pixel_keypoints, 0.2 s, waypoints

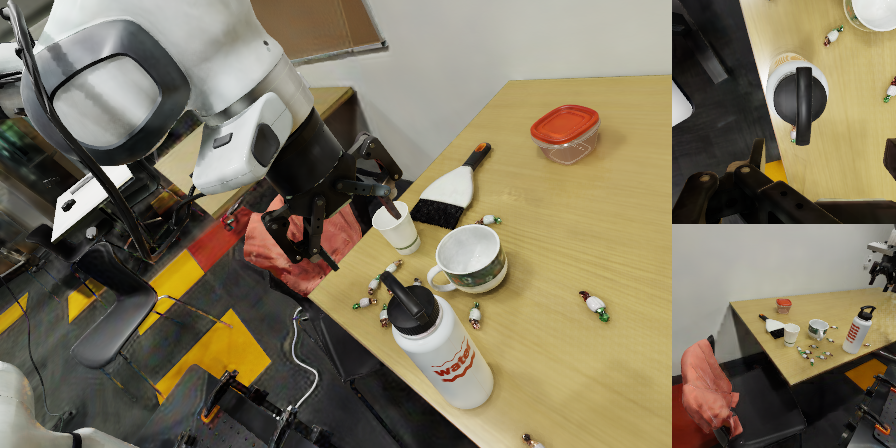R 34 20 446, 52 64 57, 77 -63 1, 85. Camera 647, -50 -66 -55

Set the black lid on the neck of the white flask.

R465406494484567492560481491
